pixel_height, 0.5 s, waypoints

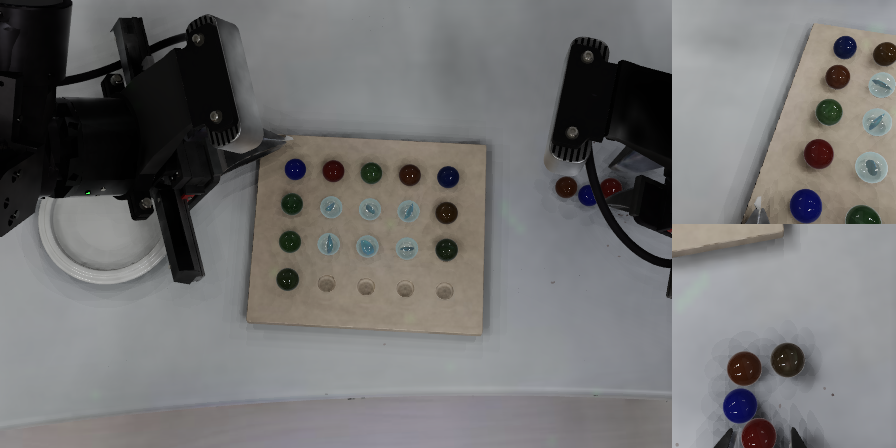R 174 674 239, -41 91 11, 24 0 97, 22. L -52 674 266, 82 53 23, 26 1 -96, 0. Camera 691, -1 95 30, 100 1 0

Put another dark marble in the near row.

R625183017499500500486 L264147013498499503500
